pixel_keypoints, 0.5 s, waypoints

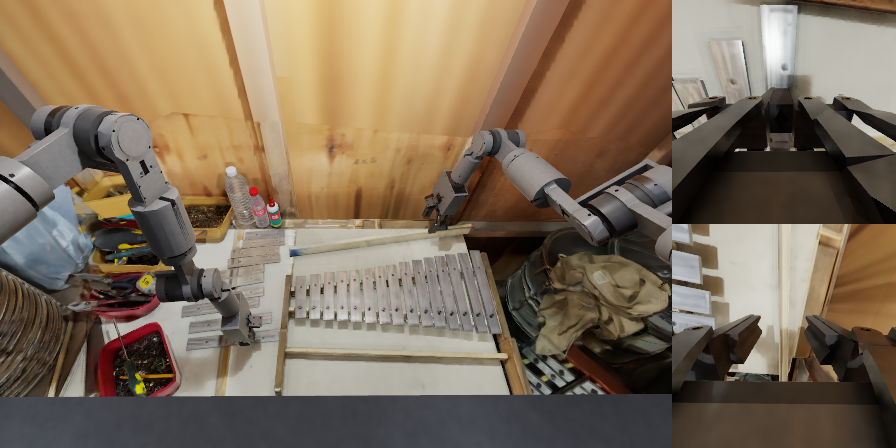R 303 -6 1035, -11 53 84, -15 -85 51, 49. L -240 315 896, 0 59 81, 11 81 -58, 0. Base. Camera 931, 0 -59 -81

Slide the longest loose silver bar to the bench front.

R607465500596511500590484500 L405645503415670506415663500 B500500500
